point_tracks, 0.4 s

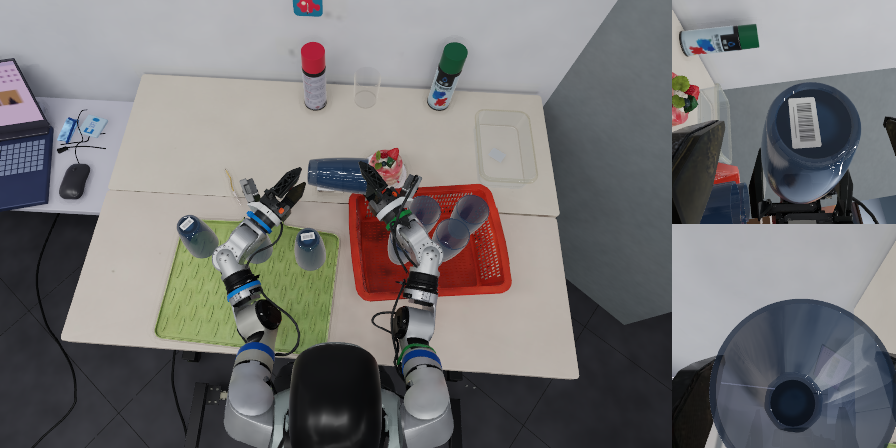R 55 -107 902, -57 -79 22, 0 27 96, 76. L -77 -95 908, 63 -75 20, -1 -27 -96, 81. Camera 1015, 0 -39 -92
0: (396.2, 218.0, 0.875)
1: (363.2, 164.4, 0.856)
2: (360.7, 181.8, 0.948)
10: (262.1, 221.5, 0.883)
11: (297.5, 170.3, 0.859)
12: (301.9, 187.9, 0.956)

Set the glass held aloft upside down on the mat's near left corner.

0: (395.7, 217.9, 0.874)
1: (362.4, 165.9, 0.862)
2: (360.3, 180.2, 0.939)
10: (264.8, 220.9, 0.879)
11: (301.3, 170.2, 0.853)
12: (305.0, 187.1, 0.951)
